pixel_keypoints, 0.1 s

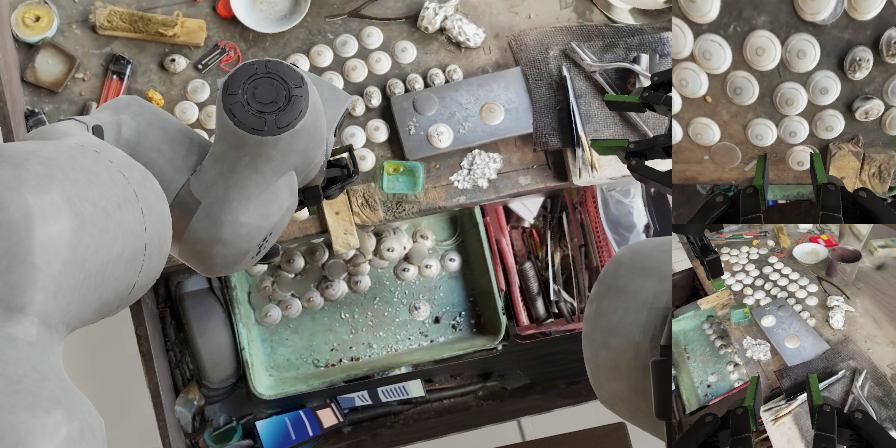R 280 -102 1041, -79 -12 60, 31 -92 23, 44. L -51 -17 1124, 1 23 97, 96 -27 6, 40. Camera 1101, 0 -24 -97

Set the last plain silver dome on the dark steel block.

R877362500764397499781308500 L443439500473475500424495500
